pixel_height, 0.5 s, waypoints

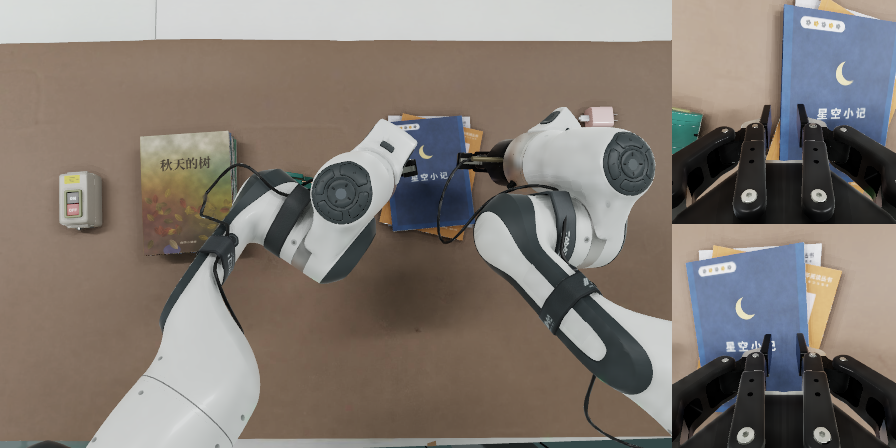R 251 784 204, -22 94 26, 97 22 2, 26. L 91 790 187, 24 92 29, 95 -29 12, 26. Camera 861, 0 99 11, 100 0 0

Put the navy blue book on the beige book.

R471162047500500496501 L390169047499496511501
